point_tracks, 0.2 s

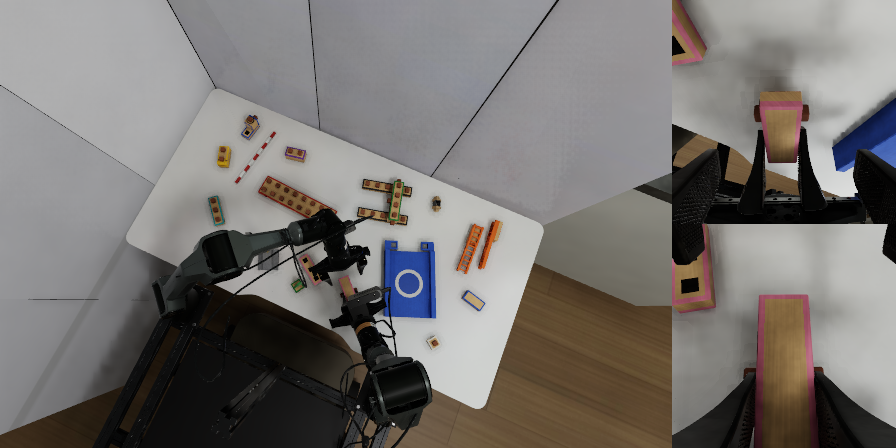R 44 214 1092, -25 -47 85, 93 -35 8, 31. L 25 145 1049, 18 64 74, 94 -34 7, 82. Camera 1151, 0 -22 -97
0: (363.5, 325.2, 0.990)
1: (342.8, 299.9, 1.090)
2: (358.9, 293.6, 1.094)
10: (337.3, 250.2, 0.960)
11: (361.6, 268.9, 1.053)
12: (327.8, 281.7, 1.045)

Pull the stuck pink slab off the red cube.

0: (363.3, 324.3, 0.989)
1: (347.4, 296.8, 1.089)
2: (353.7, 294.4, 1.091)
10: (337.4, 250.1, 0.960)
11: (361.6, 268.9, 1.053)
12: (327.9, 281.6, 1.045)
